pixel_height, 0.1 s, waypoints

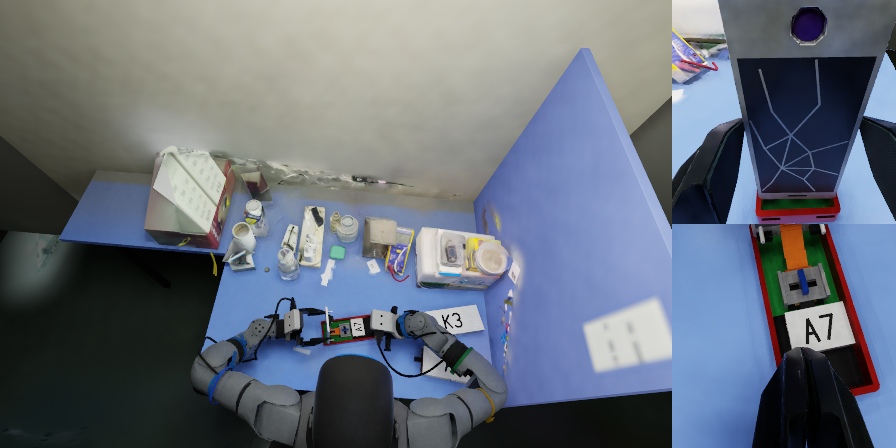R 112 966 211, -69 72 7, 10 0 100, 0. L -18 921 213, 98 15 11, 11 0 -99, 64. Camera 1026, 1 87 50, 100 -2 0

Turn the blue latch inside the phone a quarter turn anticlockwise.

R366330057500490495500 L321325105502500487488
